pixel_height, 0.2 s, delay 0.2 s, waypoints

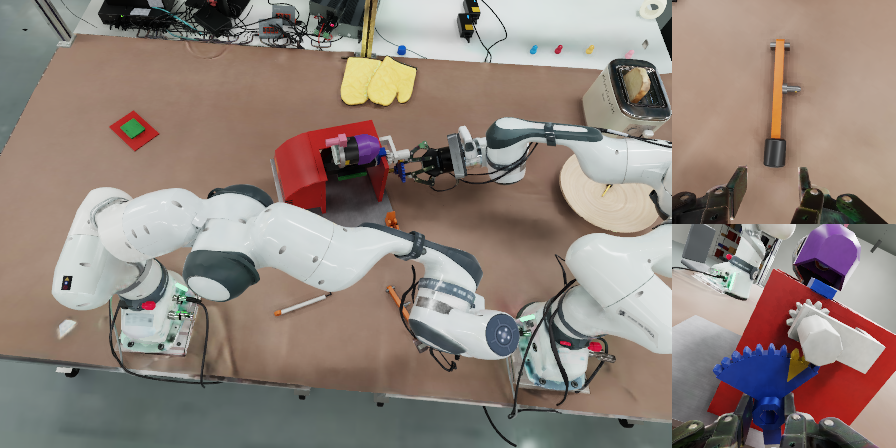R 204 1010 683, -97 22 -11, -21 -50 84, 26. L 243 1023 206, -12 97 19, 86 1 51, 44. Camera 1110, 1 90 44, 100 -1 0

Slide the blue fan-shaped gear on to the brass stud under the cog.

R399169101500501500474 L422330053498500499501
